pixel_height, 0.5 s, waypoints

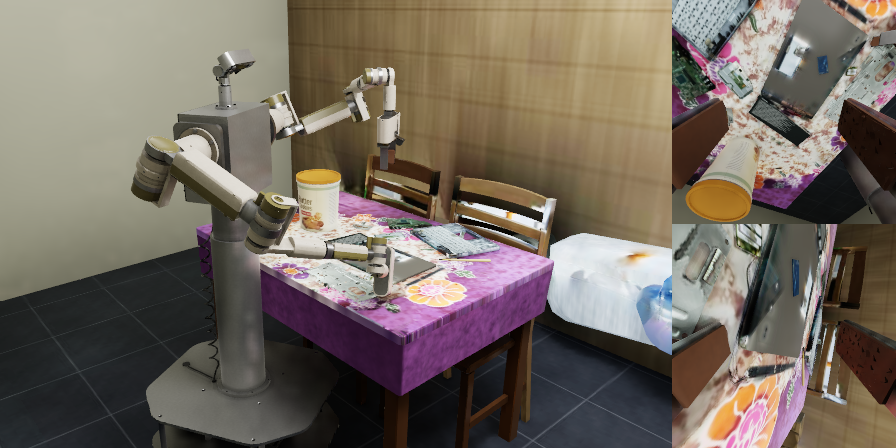R 175 812 1775, 22 42 88, 9 -91 41, 84. L 182 518 2050, 1 100 0, -35 0 -94, 84. Camera 863, 0 34 94, 100 0 0

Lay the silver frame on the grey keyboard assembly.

R388273052500499501500 L388163345
